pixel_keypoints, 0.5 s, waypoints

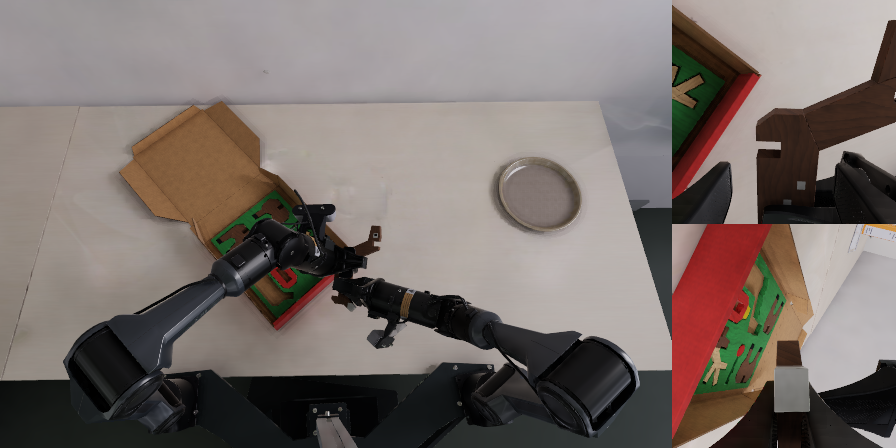R 11 121 832, -86 -18 48, -44 -21 -87, 10. L 6 78 818, 42 23 88, 90 4 -44, 57. Camera 956, 0 -37 -93

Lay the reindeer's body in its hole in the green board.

R562616500508593495503591505 L477545514523561514491557510
